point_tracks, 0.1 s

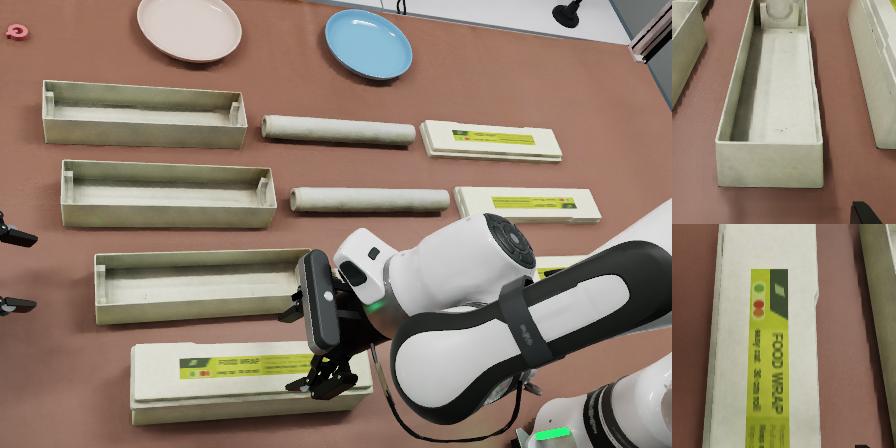R -64 171 824, -69 44 58, -15 -87 47, 88. L -393 65 815, 64 24 73, 20 86 -46, 89. Camera 892, 32 -51 -80
0: (351.1, 322.4, 0.755)
1: (291.9, 394.7, 0.799)
2: (282.8, 315.2, 0.850)
10: (-68.4, 255.3, 0.728)
11: (33.2, 313.1, 0.790)
12: (34.9, 237.7, 0.840)

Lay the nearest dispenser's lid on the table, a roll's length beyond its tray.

0: (349.6, 327.6, 0.751)
1: (289.5, 400.2, 0.794)
2: (281.6, 320.0, 0.847)
